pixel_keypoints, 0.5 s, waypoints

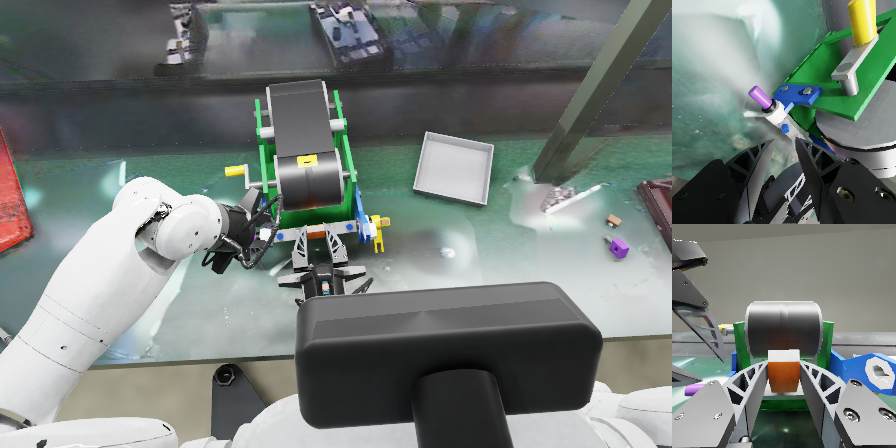R -36 20 847, -15 -86 48, 99 -13 8, 31. L -124 19 832, 37 10 92, 45 -89 -9, 35. Camera 872, 0 -50 -87

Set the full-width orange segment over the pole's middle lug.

R490607515475517515485515513 L391507500438494500423539500
